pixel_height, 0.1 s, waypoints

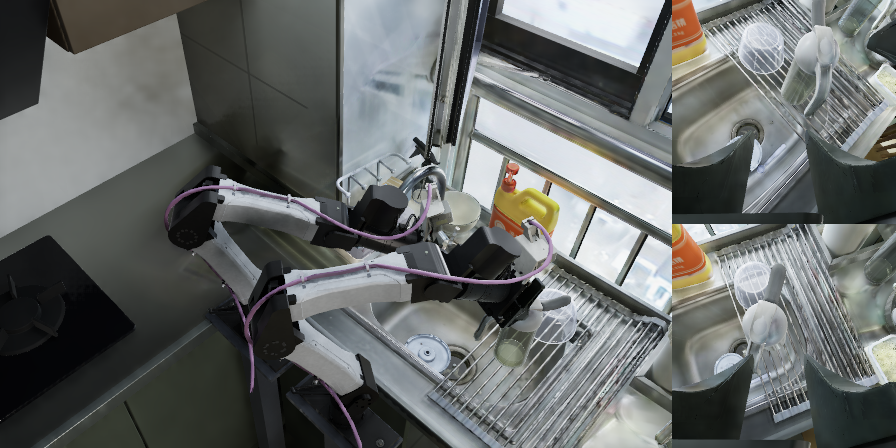R 317 872 661, 78 53 34, 40 -1 -92, 50. L 209 918 770, 93 37 -2, 6 -21 -98, 50. Camera 1126, 0 71 70, 100 0 0

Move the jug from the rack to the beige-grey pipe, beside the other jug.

R492305216499518508501 L441261215495519486501
